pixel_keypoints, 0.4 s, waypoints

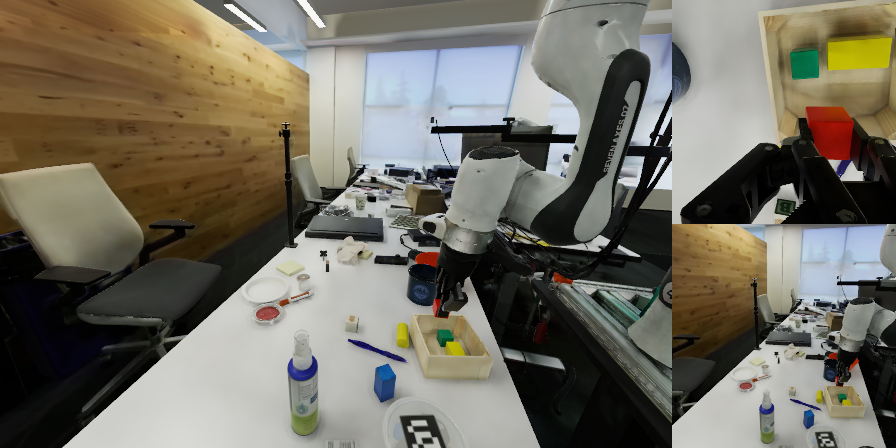R 238 186 574, -5 88 47, -12 46 -88, 30. Camera 486, 1 -94 -33

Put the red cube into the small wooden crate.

R615574511598630490601641535
